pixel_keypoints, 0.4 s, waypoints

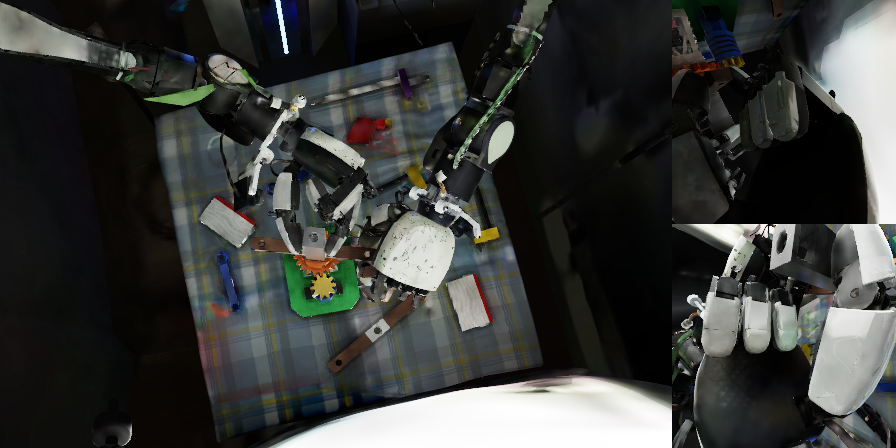R -29 29 960, -6 86 50, -100 -9 3, 24, tips 39 99 71, 40 48 77, 22 77 8, 37 76 -6, 51 75 -20. L 38 42 1022, -86 3 51, -8 98 -20, 16, tips 45 -89 66, 42 -45 68, 27 -70 9, 41 -69 -5, 55 -66 -17. Camera 1104, 0 -20 -98

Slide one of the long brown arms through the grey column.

R482411499488536499466533498t500500500i500500500 L610543498529557500530535497t500500500i500501500
